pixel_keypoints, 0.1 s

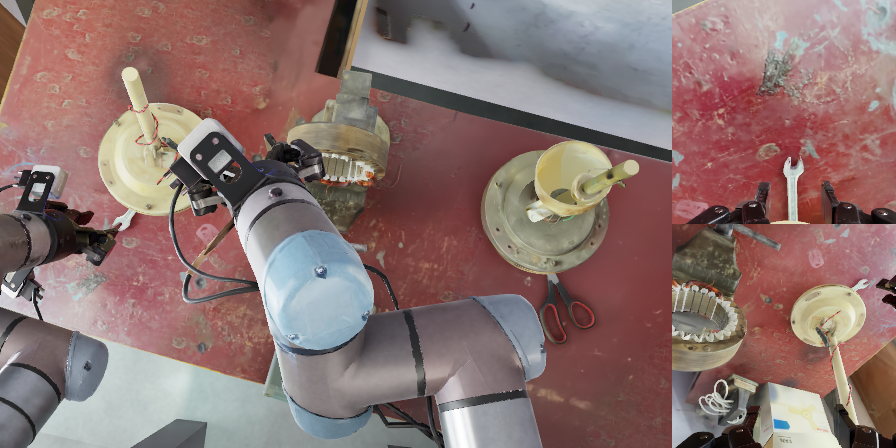R -107 -81 699, -32 -44 84, -93 30 -19, 61. L -383 4 989, 18 -10 98, -81 -58 9, 44. Camera 1058, 0 -16 -99

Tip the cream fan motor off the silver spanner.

R350388533362314523292353518 L219515504249485504282521503
